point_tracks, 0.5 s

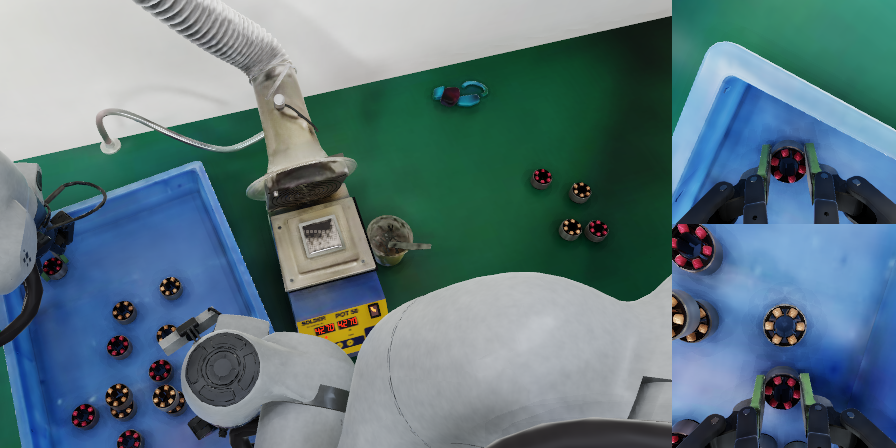R -143 264 854, -11 38 92, 76 -56 33, 34. L -474 68 969, -14 41 90, 57 -71 41, 34. Camera 893, 0 -51 -86
0: (234.6, 394.8, 0.744)
1: (223.0, 416.3, 0.845)
2: (253.2, 392.0, 0.863)
10: (27.2, 236.9, 0.861)
11: (63.7, 253.4, 0.980)
12: (38.6, 277.2, 0.958)

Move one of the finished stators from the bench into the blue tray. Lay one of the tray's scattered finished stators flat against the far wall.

0: (233.4, 388.6, 0.720)
1: (217.7, 414.3, 0.819)
2: (255.5, 384.2, 0.841)
10: (38.6, 245.3, 0.848)
11: (75.2, 256.0, 0.970)
12: (42.8, 287.2, 0.942)
